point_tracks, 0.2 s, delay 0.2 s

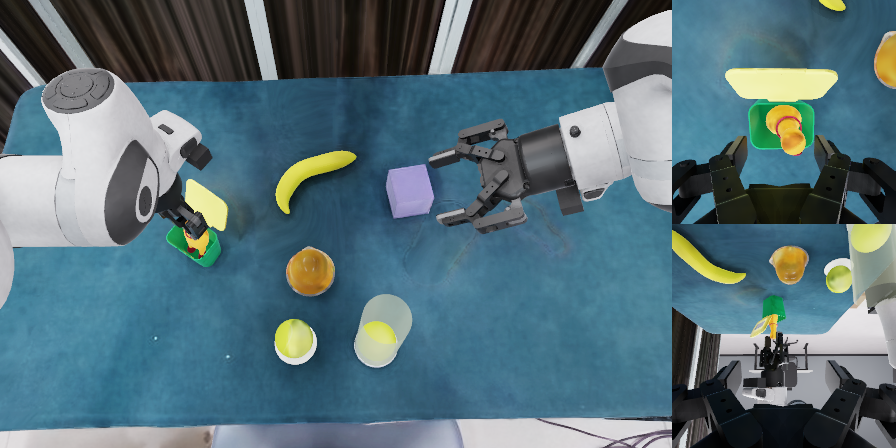R 139 -46 646, -86 24 45, 4 92 -40, 75. L -250 -5 786, 1 39 92, 82 52 -23, 60. Camera 857, -2 -40 -92
0: (536.5, 162.7, 0.591)
1: (436.8, 158.0, 0.665)
2: (446.1, 222.4, 0.627)
10: (153.3, 186.2, 0.676)
11: (198.8, 234.0, 0.776)
12: (161.7, 208.3, 0.795)

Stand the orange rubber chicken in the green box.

0: (536.6, 162.8, 0.591)
1: (436.9, 158.1, 0.665)
2: (446.1, 222.6, 0.627)
10: (129.8, 158.1, 0.604)
11: (183.2, 215.2, 0.704)
12: (142.8, 187.6, 0.723)
